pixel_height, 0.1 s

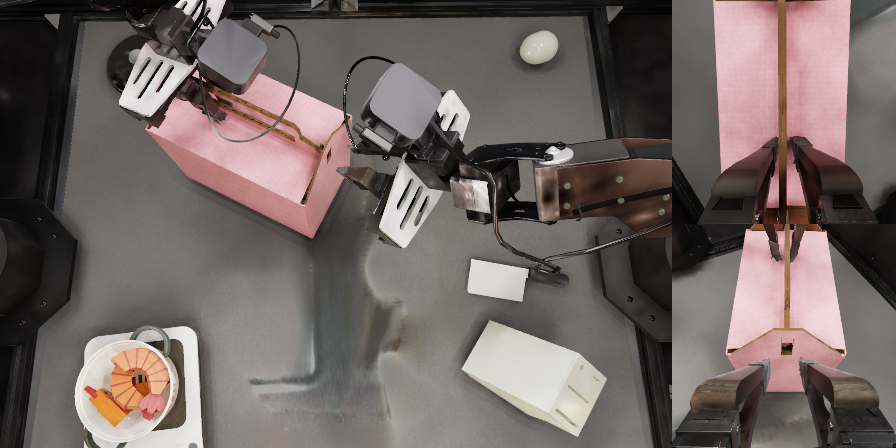R 11 490 192, -68 65 35, 45 -2 89, 22. L -139 514 270, 23 97 -12, -46 0 -89, 9. Camera 698, -1 97 24, 100 1 0

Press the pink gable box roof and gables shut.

R352161208500500500501 L221106183500500500499
